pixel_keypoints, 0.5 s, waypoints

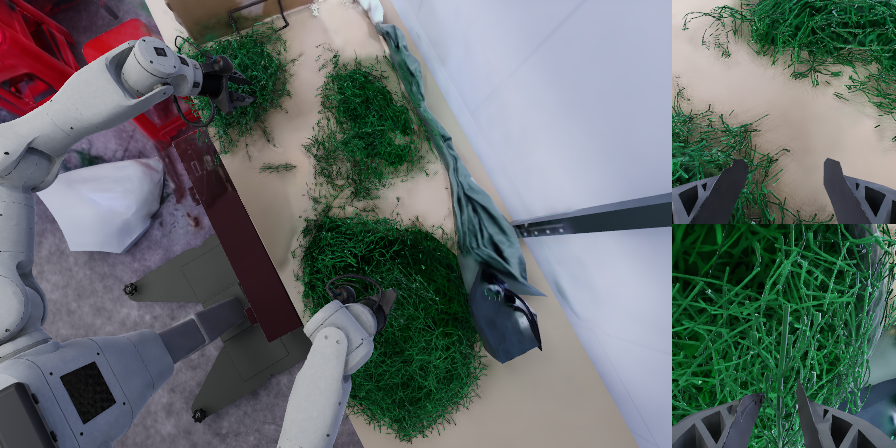R 108 190 797, 40 3 92, 65 -72 -26, 23. L -218 -344 876, 58 -15 80, 36 93 -8, 44. Camera 1029, 0 -8 -100

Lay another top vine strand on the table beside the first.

R458552515482538508485527514 L375288500420319500411282500
